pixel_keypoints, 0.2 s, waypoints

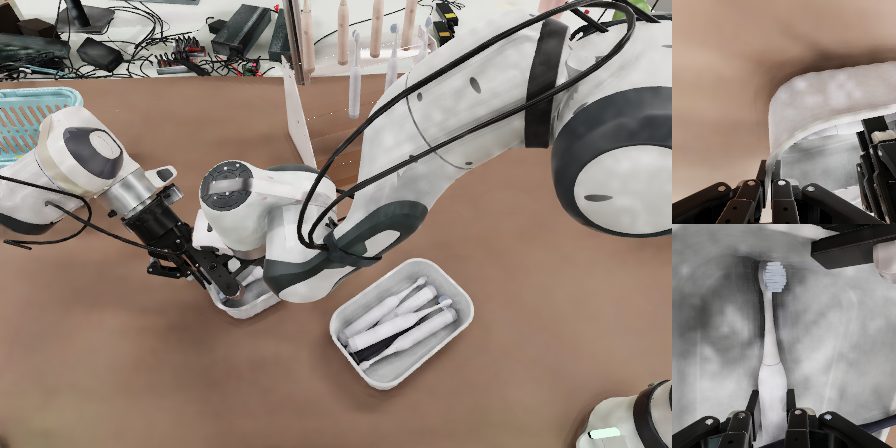R -136 79 860, 0 36 93, -67 -69 26, 23. L -244 103 800, 53 77 34, 79 -60 11, 7. Camera 769, 0 -59 -80

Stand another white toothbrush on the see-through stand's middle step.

R434517492438561490432551483 L326509500373578499365588500
